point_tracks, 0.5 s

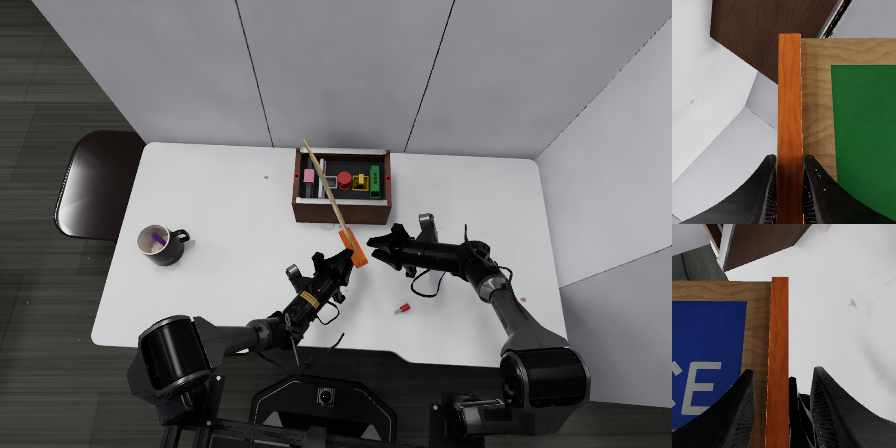R 89 53 857, -82 -8 57, 33 75 58, 30. L 27 74 860, 61 -64 47, -33 -75 -58, 14. Camera 996, 0 -38 -93
0: (426.8, 254.4, 0.789)
1: (372.9, 239.3, 0.843)
2: (378.8, 255.3, 0.872)
10: (314.4, 295.5, 0.804)
11: (345.8, 251.4, 0.851)
12: (350.5, 261.9, 0.870)

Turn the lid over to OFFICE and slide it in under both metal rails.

0: (424.1, 253.6, 0.792)
1: (370.6, 238.5, 0.846)
2: (376.6, 254.6, 0.875)
10: (314.6, 295.7, 0.803)
11: (347.3, 254.0, 0.854)
12: (350.0, 260.2, 0.865)
